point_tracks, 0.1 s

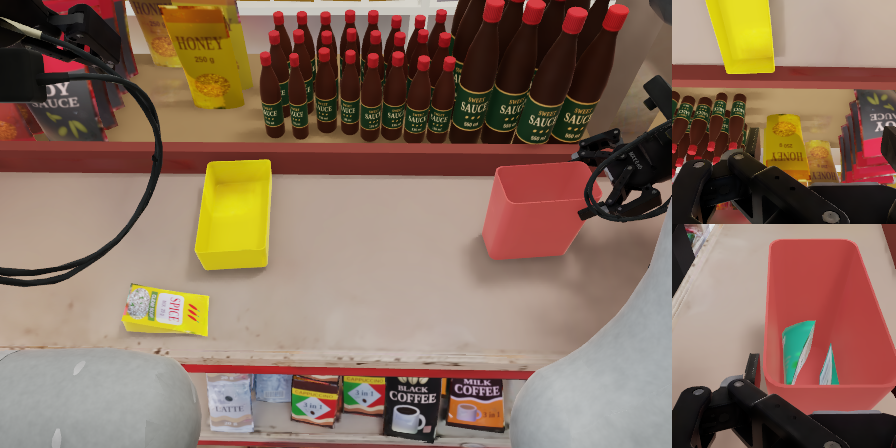R 357 -47 789, -84 40 38, -8 -77 63, 88. L -281 -156 537, 0 18 98, -100 0 0, 88. Camera 716, -2 -63 -78
0: (650.7, 159.3, 0.744)
1: (580.7, 220.6, 0.755)
2: (555.3, 169.3, 0.823)
10: (-7.3, 7.1, 0.419)
11: (17.4, 75.1, 0.537)
12: (119.7, 74.8, 0.537)

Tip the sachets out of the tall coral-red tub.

0: (648.1, 160.1, 0.745)
1: (578.2, 221.3, 0.757)
2: (553.1, 169.9, 0.825)
